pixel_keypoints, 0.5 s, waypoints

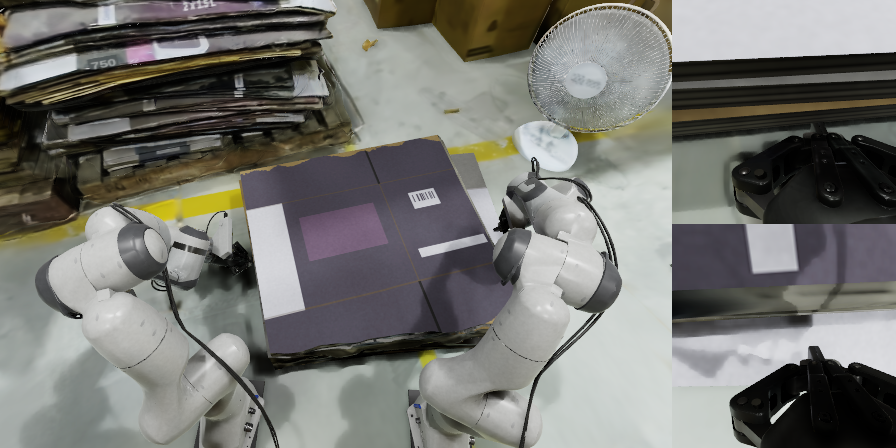R 588 19 1296, -29 35 89, -12 -94 33, 1. L -296 141 1277, 69 31 65, 16 82 -55, 0. Camera 1191, 1 -53 -85

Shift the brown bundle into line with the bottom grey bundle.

R702510478672530475671526473 L393540492423557489423550490
